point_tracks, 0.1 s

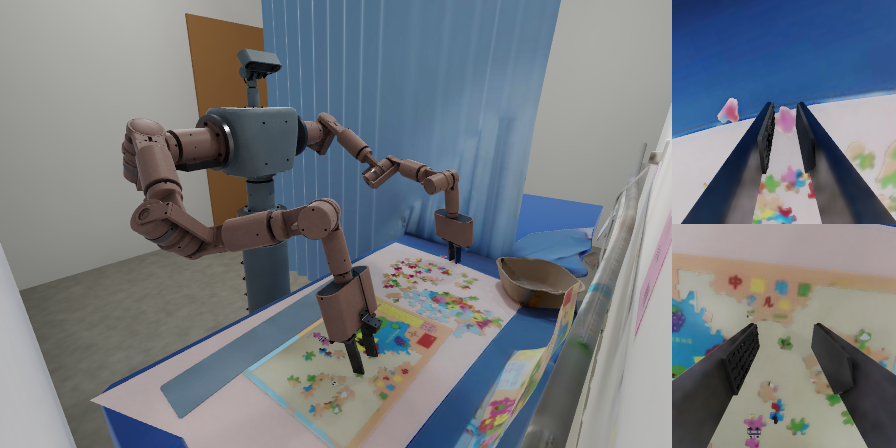R 61 287 694, 25 95 17, -56 28 -78, 50. L 447 129 1229, 20 88 44, 50 29 -82, 19. Camera 557, 0 -94 -34
0: (351.0, 307.5, 0.674)
1: (372.4, 349.4, 0.721)
2: (356.3, 369.2, 0.667)
10: (453.4, 230.6, 1.176)
11: (459.0, 260.3, 1.213)
12: (450.7, 256.4, 1.245)

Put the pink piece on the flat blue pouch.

0: (351.1, 307.5, 0.674)
1: (372.5, 349.3, 0.721)
2: (356.2, 369.3, 0.667)
10: (454.0, 226.9, 1.171)
11: (459.2, 256.7, 1.209)
12: (451.6, 253.1, 1.238)
